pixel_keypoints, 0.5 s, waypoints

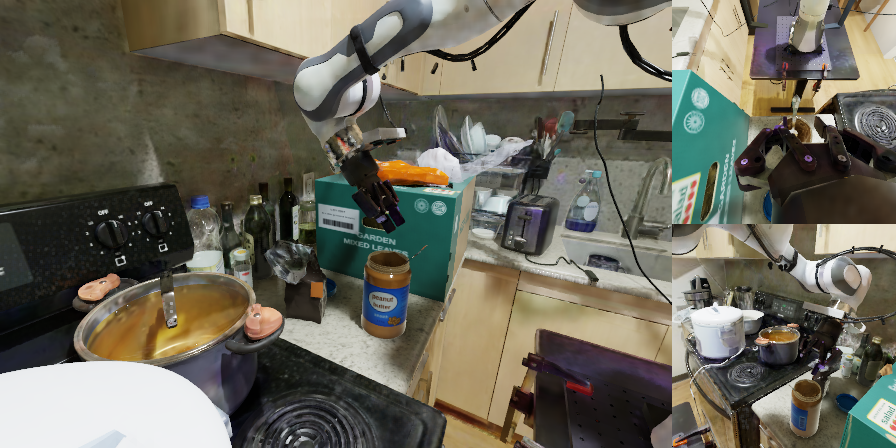R 123 0 634, 52 85 -8, -53 26 -81, 53. Camera 451, 2 -95 -31

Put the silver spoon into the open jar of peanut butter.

R525431510562494512548509504
